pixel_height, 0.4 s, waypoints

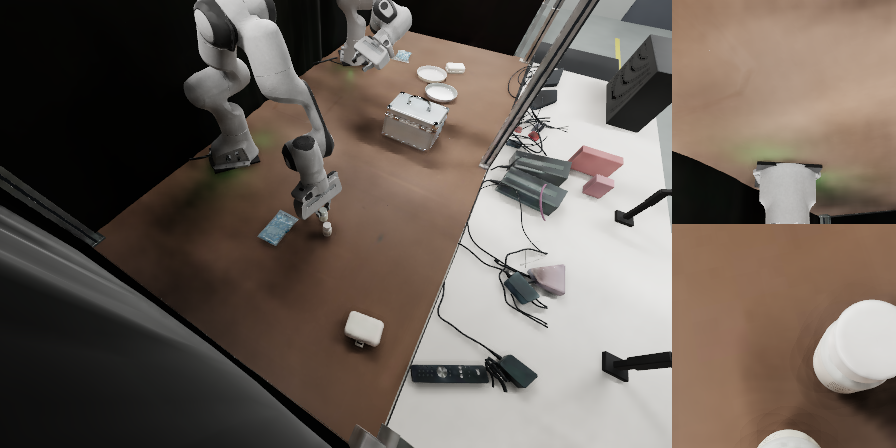R -33 806 598, 19 96 -19, -69 -1 -72, 29. L 122 612 1298, -73 53 -42, 50 0 -87, 75. Camera 872, 2 83 56, 100 -2 0

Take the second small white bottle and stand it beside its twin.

R323213053500500500495 L360064260500500500502
